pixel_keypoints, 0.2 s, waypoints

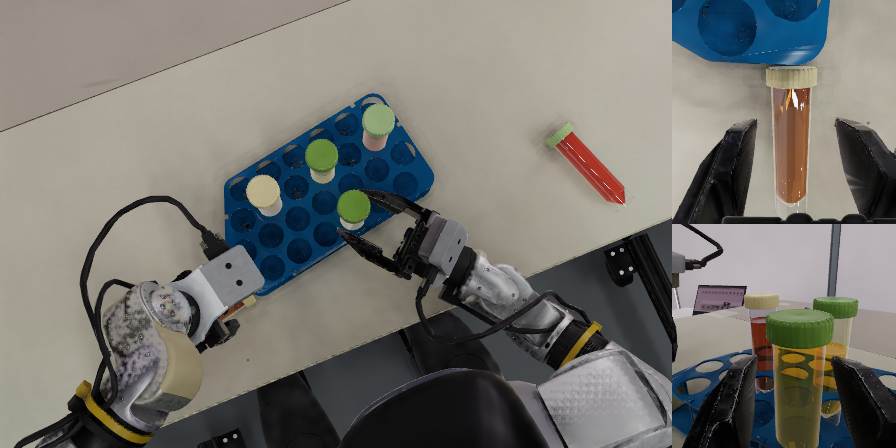R 24 -10 765, -88 -46 -8, 45 -88 14, 43. L -130 91 789, 22 2 98, 56 82 -14, 47. Camera 847, 0 -16 -99

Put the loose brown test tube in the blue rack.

R627563491516529495543446497 L350630532403654529374587528
